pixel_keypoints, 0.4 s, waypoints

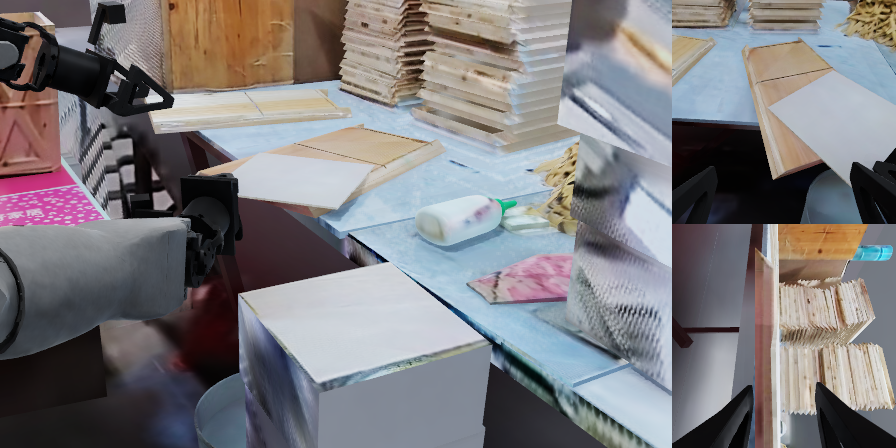R -148 -43 1109, 15 -39 91, 1 -92 -40, 40. L -255 -179 1138, 78 18 60, 53 31 -79, 89. Camera 408, 1 -93 -38

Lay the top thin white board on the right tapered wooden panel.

R352537454382516460379443457 L235273498
